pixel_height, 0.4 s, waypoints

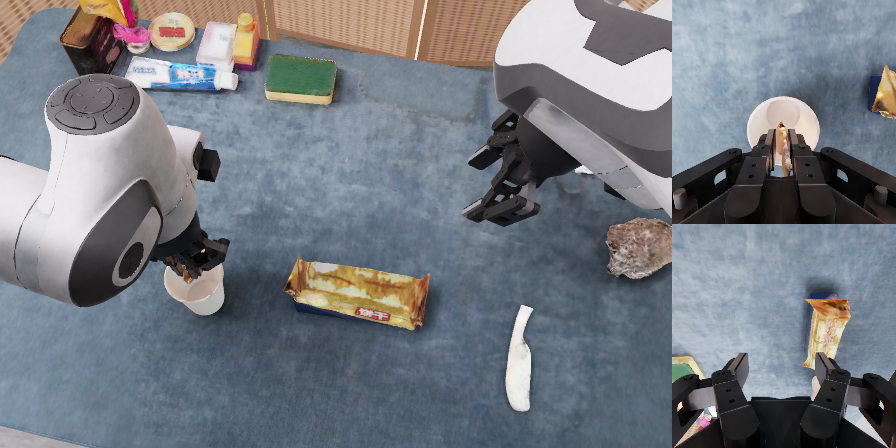R 162 601 356, -41 91 8, -19 0 -98, 60. L -185 704 302, 0 100 2, 98 0 -19, 11. Camera 823, 0 89 45, 100 0 0

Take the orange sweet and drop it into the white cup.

R479185222500500500500 L193270093499500500513
